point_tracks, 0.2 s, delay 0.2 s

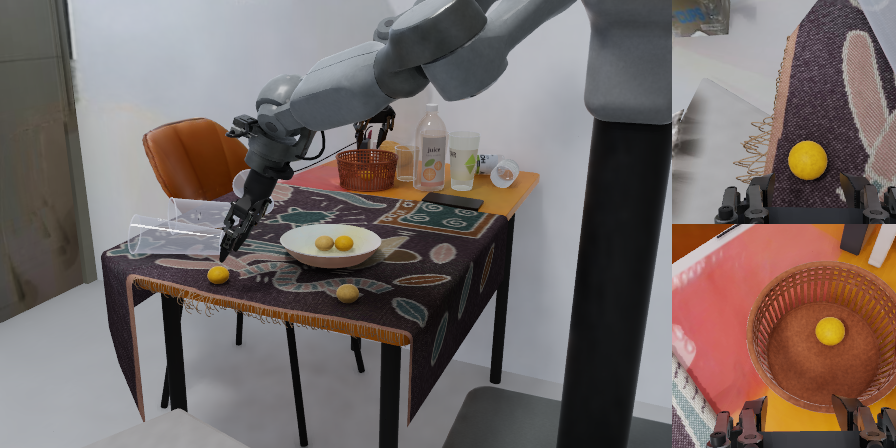R 83 -202 1792, -18 72 67, 94 -9 34, 54. L -185 48 1217, -42 82 40, 29 -30 91, 56. Camera 493, 0 -95 -31
0: (378.5, 106.8, 1.712)
1: (354.9, 146.2, 1.780)
2: (381.4, 144.8, 1.805)
10: (255.6, 194.1, 1.169)
11: (239.2, 244.3, 1.252)
12: (220.8, 258.7, 1.183)

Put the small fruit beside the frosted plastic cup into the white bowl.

0: (376.9, 116.2, 1.792)
1: (357.2, 152.0, 1.872)
2: (384.3, 150.9, 1.886)
10: (256.2, 194.5, 1.170)
11: (239.8, 244.8, 1.252)
12: (221.5, 259.1, 1.183)
